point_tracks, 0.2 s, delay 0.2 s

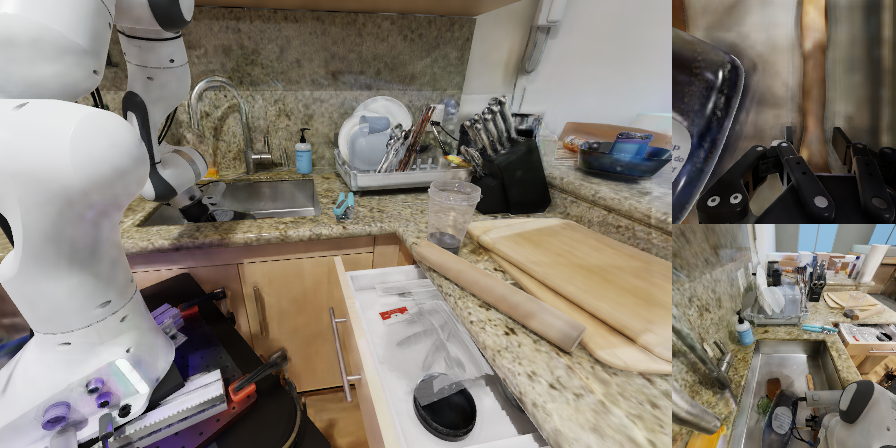R -389 66 913, 34 80 49, 17 46 -87, 46. Camera 508, 0 -89 -46
0: (198.1, 214.3, 0.855)
1: (221.0, 238.9, 0.942)
2: (217.1, 249.3, 0.885)

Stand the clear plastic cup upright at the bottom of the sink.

0: (182.6, 178.0, 0.799)
1: (206.8, 209.1, 0.883)
2: (199.4, 218.1, 0.826)
